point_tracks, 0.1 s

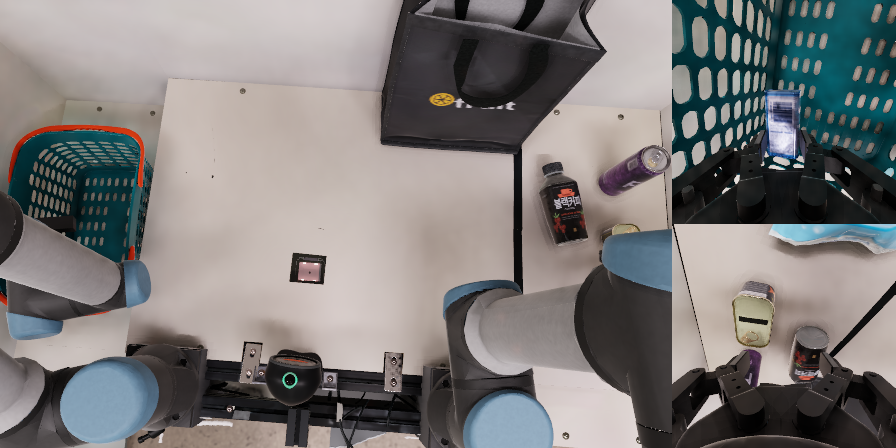R 531 49 914, -12 -31 94, -98 21 -6, 80. L -575 106 1074, -24 29 93, 96 -8 27, 38. Camera 1019, 0 -22 -98
0: (676.5, 278.1, 0.801)
1: (652.2, 245.3, 0.917)
2: (600.4, 256.9, 0.911)
10: (52.4, 261.0, 0.963)
11: (83.2, 271.9, 1.082)
12: (53.4, 274.8, 1.066)

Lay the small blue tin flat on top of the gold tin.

0: (631.0, 236.7, 0.810)
1: (597.6, 207.8, 0.929)
2: (555.0, 234.5, 0.914)
10: (28.4, 247.9, 0.863)
11: (54.5, 262.5, 0.977)
12: (43.1, 263.5, 0.972)
